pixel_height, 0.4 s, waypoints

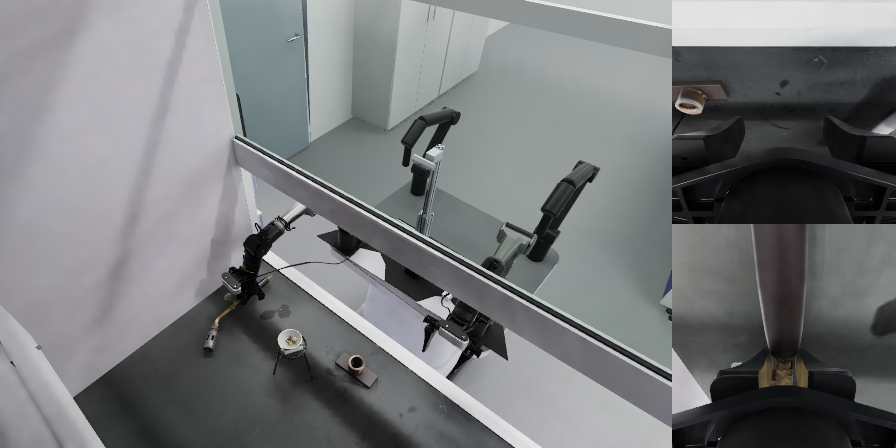R -317 1123 814, -31 91 -26, 73 6 -68, 20. L 278 1002 538, -38 81 -44, 75 0 -66, 83. Camera 1155, 0 69 73, 100 0 0

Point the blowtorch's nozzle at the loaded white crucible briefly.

R245279150500436548480 L440357153500500500501
